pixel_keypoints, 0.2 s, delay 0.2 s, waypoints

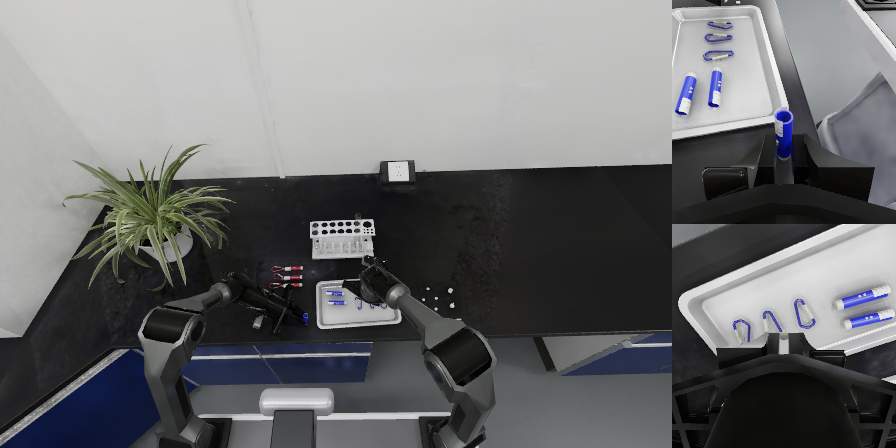R 98 221 903, 2 44 90, -95 -26 15, 7. L -103 287 903, 77 52 37, -17 72 -67, 12. Camera 921, -3 -63 -77

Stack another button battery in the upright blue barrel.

R514592478513611480506610475 L432618499465648504466638495
